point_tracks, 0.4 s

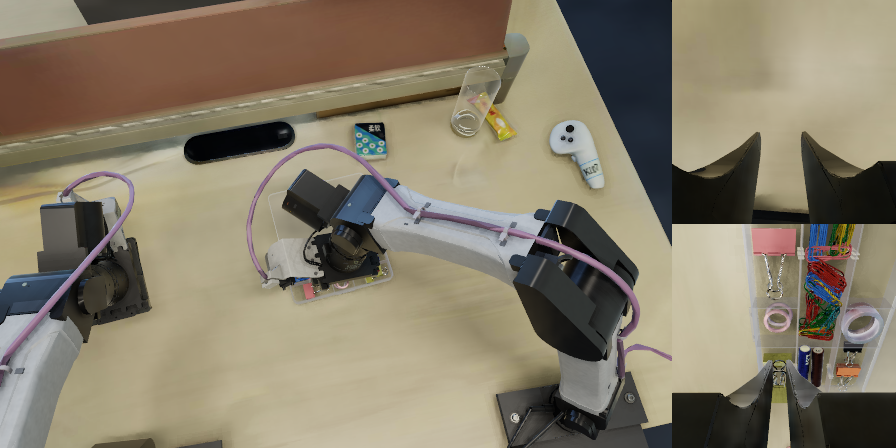R 29 77 861, -19 43 88, -26 -89 38, 10. L -294 110 775, -11 0 99, 97 -24 10, 30. Camera 868, 0 -38 -92
0: (372.2, 241.9, 0.755)
1: (356.4, 280.8, 0.855)
2: (351.3, 263.7, 0.866)
10: (105.1, 314.1, 0.656)
11: (149.3, 296.0, 0.778)
12: (114.3, 304.8, 0.773)

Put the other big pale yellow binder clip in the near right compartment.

0: (372.4, 244.1, 0.756)
1: (356.0, 280.0, 0.858)
2: (352.6, 268.5, 0.865)
10: (105.1, 314.1, 0.656)
11: (149.3, 296.1, 0.778)
12: (114.4, 304.9, 0.773)
